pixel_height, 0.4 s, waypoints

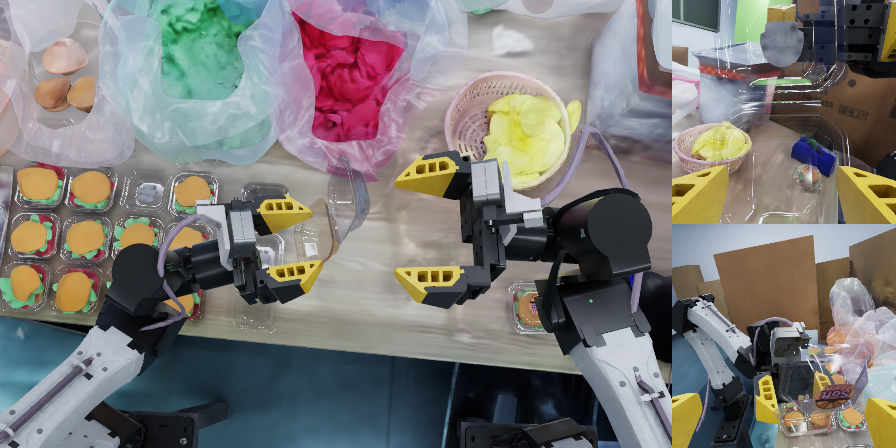R 72 565 143, -100 -5 4, 4 16 99, 93. L -34 666 153, 97 -10 23, 21 -20 -96, 62. Camera 953, 0 97 25, 100 0 0

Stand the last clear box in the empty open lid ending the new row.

R440192359494538477501 L289208250477455529497
